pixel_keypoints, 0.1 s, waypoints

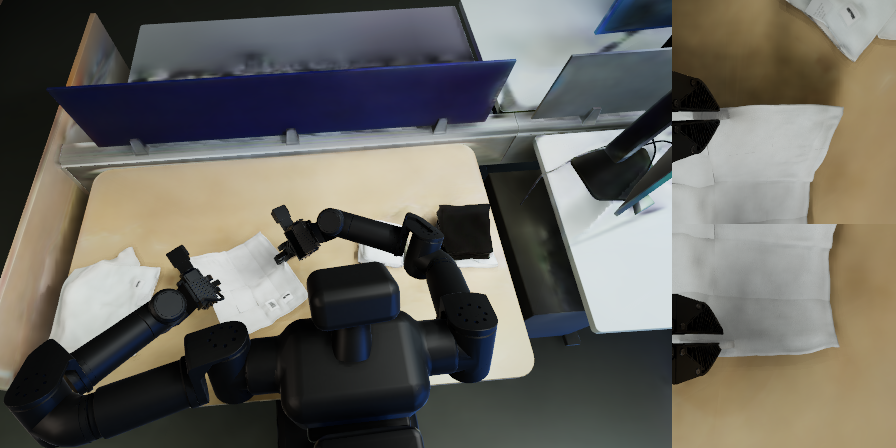R -182 117 1309, -41 34 84, 76 -38 53, 9. L -377 202 1152, -21 20 96, 79 -54 28, 9. Camera 1289, -1 -46 -89

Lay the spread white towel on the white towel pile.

R457537502443554503448551499 L370597498377596497371603500
